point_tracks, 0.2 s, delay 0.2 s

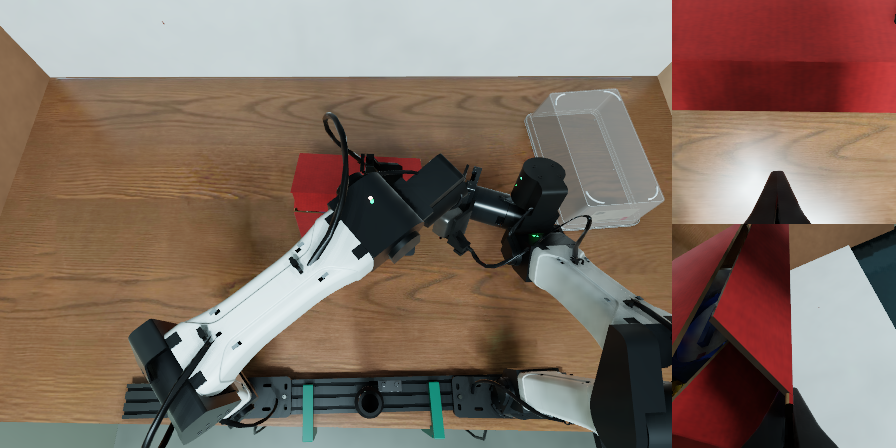R 147 -63 681, -91 -30 30, 1 -72 -70, 2. L 58 8 617, 1 -1 100, 100 5 -1, 0. Camera 820, -2 -37 -93
0: (491.0, 207.5, 0.645)
1: (419.5, 192.6, 0.689)
2: (421.6, 182.6, 0.673)
10: (380.6, 231.0, 0.497)
11: (379.0, 229.2, 0.617)
12: (366.3, 228.6, 0.617)

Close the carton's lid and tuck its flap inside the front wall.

0: (491.0, 206.8, 0.646)
1: (420.0, 190.7, 0.689)
2: (421.8, 181.9, 0.675)
10: (384.2, 234.3, 0.494)
11: (383.3, 230.9, 0.613)
12: (370.5, 230.3, 0.614)
